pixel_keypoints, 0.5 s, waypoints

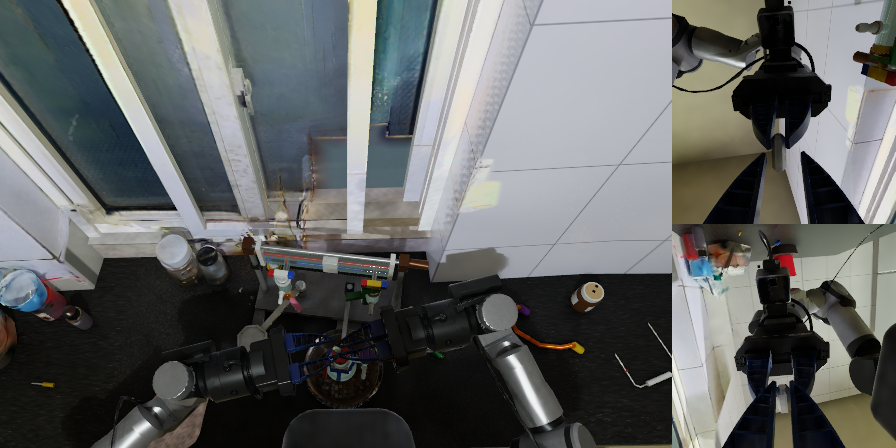R 12 232 1002, -97 24 -1, 22 84 -51, 10. L -12 228 990, 97 -24 1, -22 -84 49, 27. Camera 1316, -2 -45 -89

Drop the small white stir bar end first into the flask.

R569663500505679497507695503 L433710499496677492498693505
